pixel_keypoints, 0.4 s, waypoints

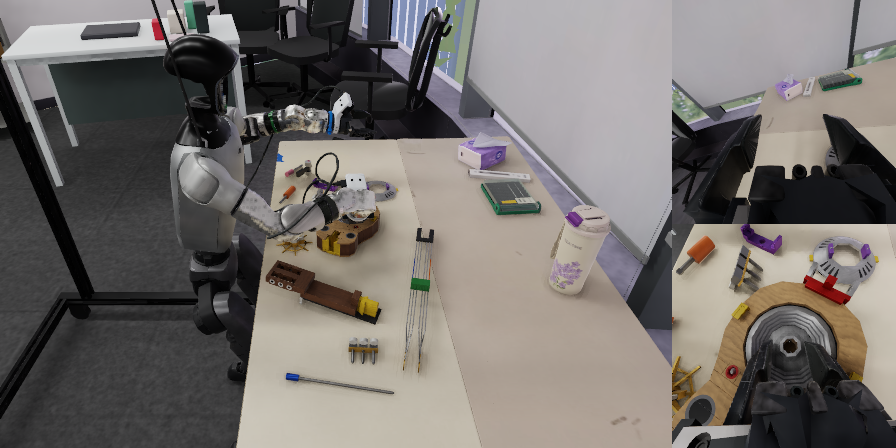R 40 -20 1269, -12 17 98, 99 -4 13, 36. L 96 -289 1398, 97 -2 26, 17 79 -59, 69. Camera 768, 0 -81 -59

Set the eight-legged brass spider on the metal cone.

R518464468500477472525476472 L493348500536364502530337498
